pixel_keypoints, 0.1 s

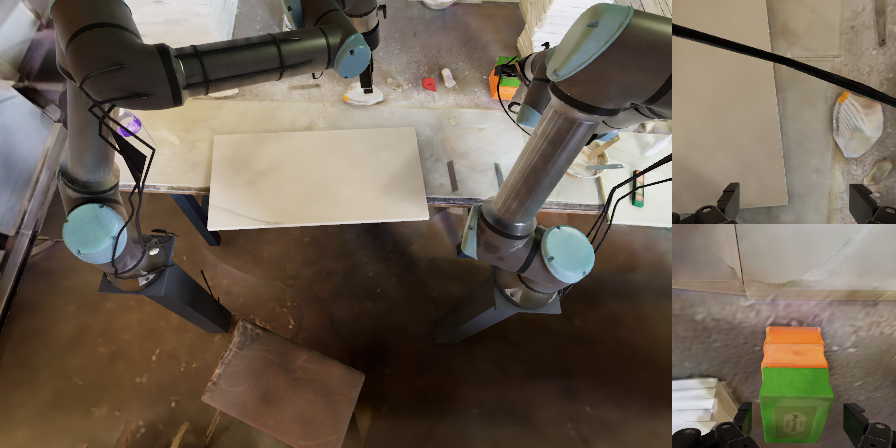R 531 -453 1219, 3 -27 96, -100 -5 1, 77. L 86 -377 1055, 17 41 90, 5 -91 41, 88. Camera 1015, 1 -41 -91

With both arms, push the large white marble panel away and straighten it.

R697259479688266481669265480 L528229500
